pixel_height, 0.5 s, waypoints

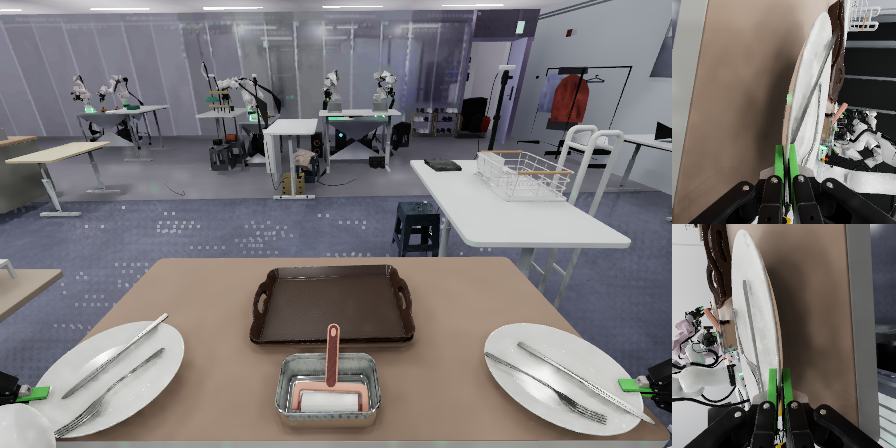R 541 528 387, -87 38 32, 36 92 -14, 7. L -551 528 376, 83 38 41, 34 -92 17, 6. Camera 573, 0 44 90, 100 1 0

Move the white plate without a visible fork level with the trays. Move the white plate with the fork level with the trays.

R568335041499500498493 L097340041498501502494
